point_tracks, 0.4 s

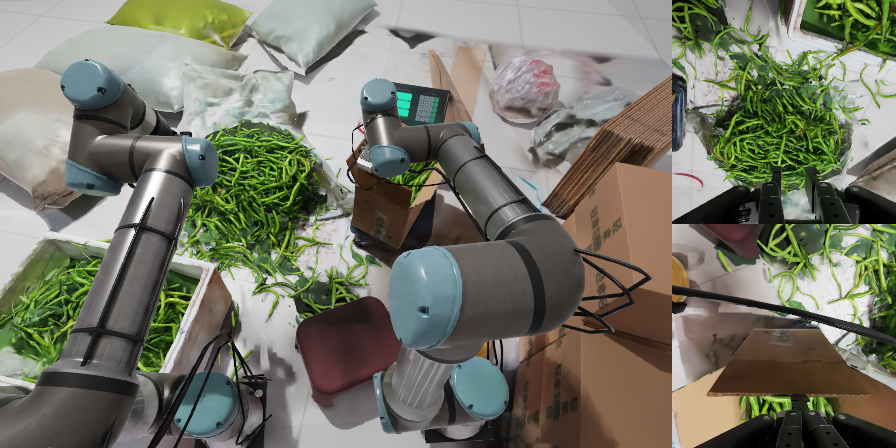R 130 -150 1038, 14 36 92, -86 -42 30, 1. L -370 -166 853, -2 13 99, -100 5 -3, 25. Camera 1228, 0 -57 -82
0: (381.1, 146.6, 0.927)
1: (385.6, 171.8, 1.035)
2: (379.0, 169.0, 1.041)
10: (150.7, 132.4, 0.734)
11: (165.7, 152.6, 0.853)
12: (185.3, 151.7, 0.854)

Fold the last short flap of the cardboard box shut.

0: (379.3, 151.9, 0.916)
1: (383.9, 177.0, 1.024)
2: (377.4, 174.2, 1.030)
10: (150.5, 132.5, 0.735)
11: (165.7, 152.6, 0.853)
12: (185.1, 151.7, 0.854)
